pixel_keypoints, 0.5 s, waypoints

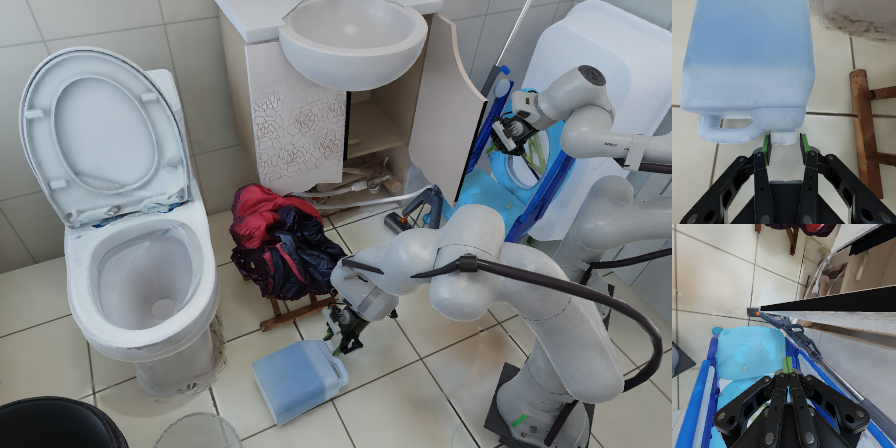R 455 -219 1362, -42 37 83, -54 -83 10, 0. L -13 363 1385, -55 71 44, -49 -70 53, 49. Camera 1295, 4 -70 -72

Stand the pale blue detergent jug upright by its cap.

R684356500656393500652385500 L518645497493675489497688504
